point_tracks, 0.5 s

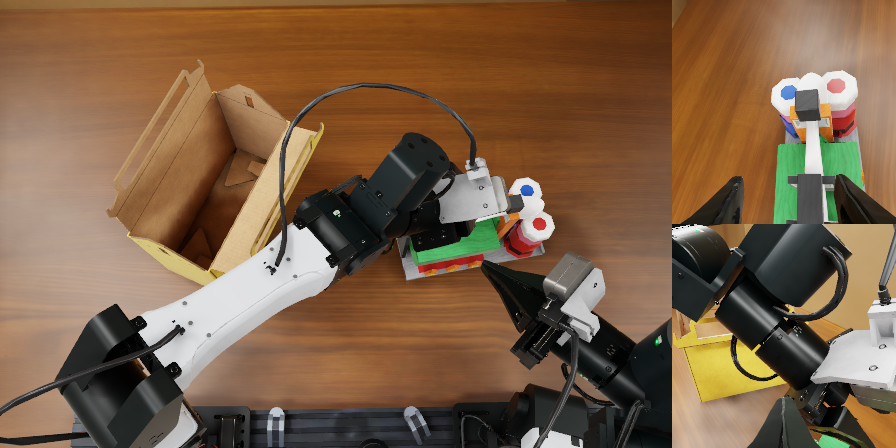R 162 49 593, -71 -60 37, 69 -69 21, 0. L 170 -32 743, 74 -14 66, 23 97 -6, 46. Camera 917, 0 -31 -95
0: (593.1, 349.2, 0.548)
1: (485.5, 277.9, 0.590)
2: (497.7, 264.2, 0.595)
10: (405.7, 210.1, 0.664)
11: (472.3, 223.8, 0.741)
12: (459.7, 174.6, 0.745)

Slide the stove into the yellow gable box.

0: (593.1, 349.1, 0.548)
1: (485.5, 278.0, 0.590)
2: (497.6, 264.3, 0.595)
10: (432.1, 199.4, 0.705)
11: (497.6, 225.7, 0.771)
12: (483.3, 180.8, 0.790)
